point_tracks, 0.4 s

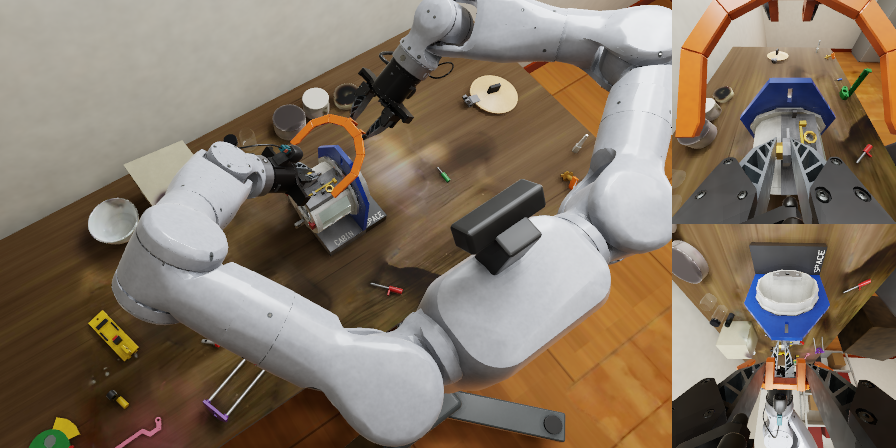R 45 -189 1002, -57 67 48, 58 74 -34, 40. L -50 -99 1063, 59 -9 80, 58 74 -34, 14. Camera 1134, 0 -42 -91
0: (396.7, 80.1, 0.945)
1: (349.6, 118.6, 1.013)
2: (367.9, 139.2, 0.992)
10: (272.7, 178.2, 0.966)
11: (316.6, 182.9, 1.057)
12: (307.5, 171.3, 1.068)

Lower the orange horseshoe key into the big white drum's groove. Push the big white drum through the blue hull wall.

0: (396.7, 80.1, 0.945)
1: (355.6, 125.4, 1.006)
2: (361.7, 132.2, 0.999)
10: (275.4, 177.0, 0.967)
11: (317.3, 179.2, 1.060)
12: (311.9, 172.5, 1.067)
